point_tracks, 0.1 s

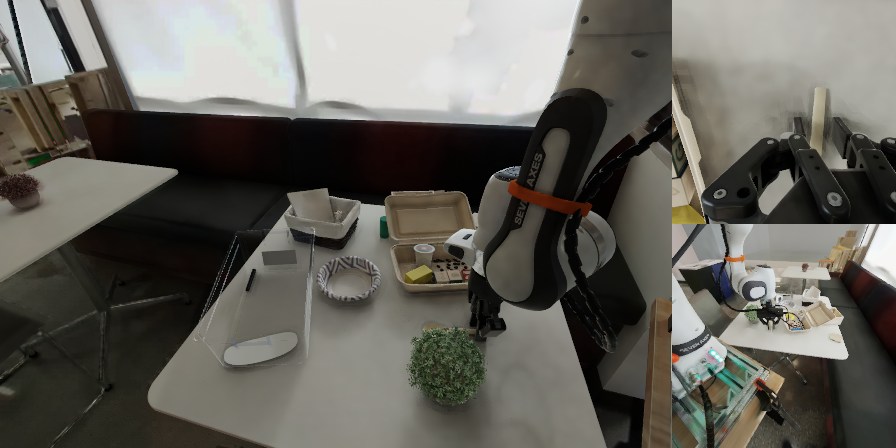R 286 211 675, 6 83 56, -4 56 -83, 32. Camera 580, -6 -83 -56
0: (489.8, 285.8, 0.608)
1: (474.4, 318.7, 0.696)
2: (482.3, 339.8, 0.653)

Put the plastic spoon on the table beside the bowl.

0: (489.9, 285.7, 0.608)
1: (474.4, 318.7, 0.696)
2: (482.3, 339.8, 0.653)
